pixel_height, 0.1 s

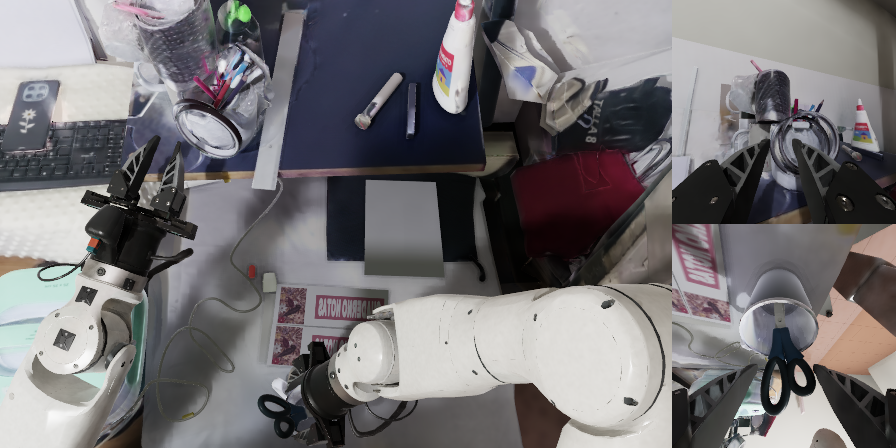R -68 917 159, -54 83 -13, 20 -2 -98, 69. L -216 627 428, 33 -26 91, 94 0 -34, 27. Camera 1051, 0 89 46, 100 0 0

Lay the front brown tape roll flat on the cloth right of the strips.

R291410135500500500501 L166151424500500500501
